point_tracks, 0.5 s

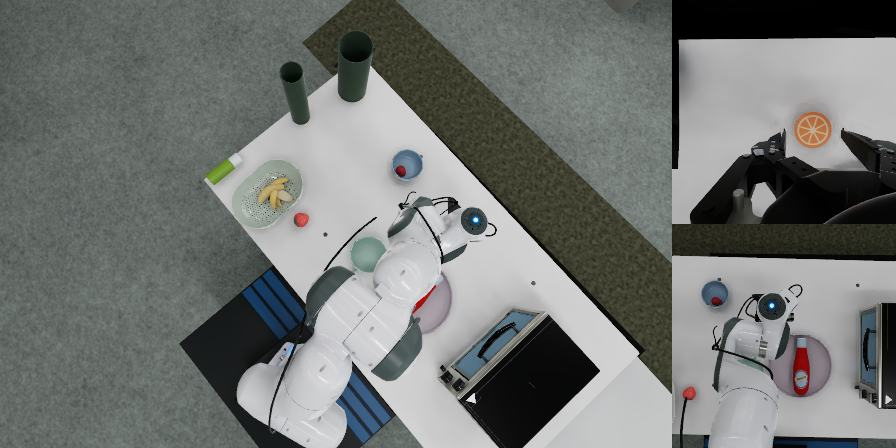R 333 47 1280, 0 14 99, 68 72 -10, 76. Camera 1299, 0 -13 -99
0: (443.1, 233.9, 1.161)
1: (423.3, 227.6, 1.284)
2: (443.2, 247.9, 1.275)

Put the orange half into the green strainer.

0: (444.1, 233.2, 1.168)
1: (428.3, 231.1, 1.290)
2: (440.0, 242.8, 1.284)
